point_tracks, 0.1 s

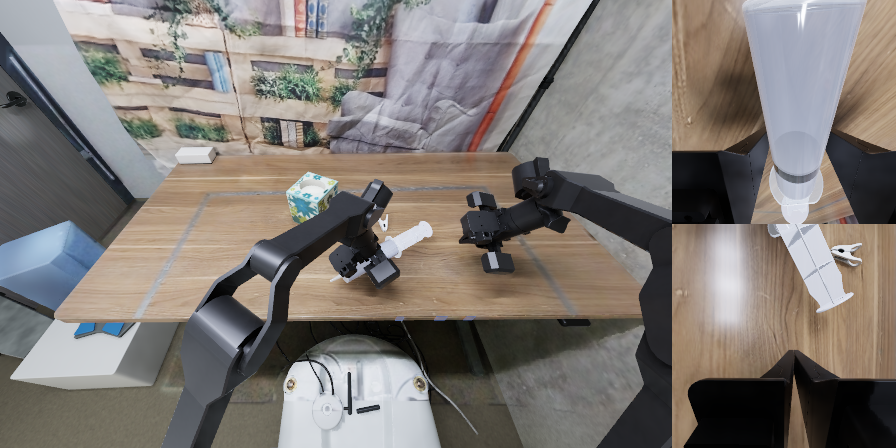R 320 43 580, -30 37 88, 1 -92 39, 0. L 91 93 606, 28 49 83, -47 -68 56, 43. Camera 554, -1 -68 -73
0: (510.1, 223.0, 0.475)
1: (465.0, 245.0, 0.576)
2: (463.3, 237.4, 0.584)
10: (362.5, 239.9, 0.507)
11: (364.5, 250.9, 0.623)
12: (378.1, 269.5, 0.588)

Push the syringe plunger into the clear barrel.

0: (508.4, 237.4, 0.466)
1: (462.3, 258.3, 0.565)
2: (460.9, 250.5, 0.573)
10: (350.2, 237.1, 0.509)
11: (362.2, 257.4, 0.608)
12: (364.4, 263.9, 0.595)
